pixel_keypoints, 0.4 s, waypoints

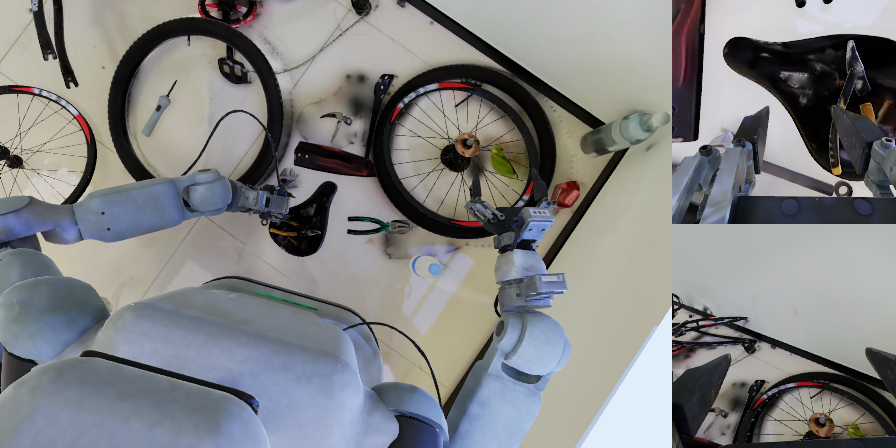R 297 -99 689, 1 -94 33, 100 1 1, 101. L -125 -49 1100, 52 6 85, -15 99 2, 49. Camera 1204, 1 -5 -100

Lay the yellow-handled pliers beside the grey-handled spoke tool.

L427497500452526497458486501
